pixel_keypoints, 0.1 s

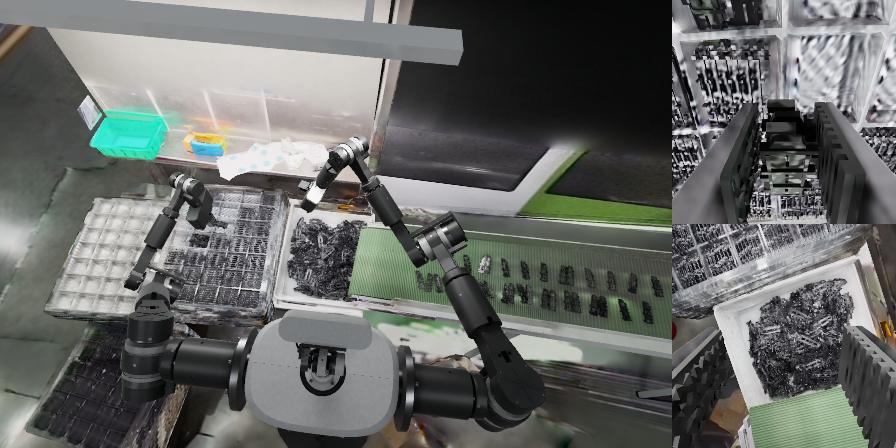R -87 -76 1192, -33 33 88, 42 -79 45, 46. L -502 -9 1456, 10 48 87, 7 -88 48, 22. Camera 1582, 2 -49 -87

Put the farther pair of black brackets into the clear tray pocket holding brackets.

R485443500470475502477457498 L348485509359505505357511512
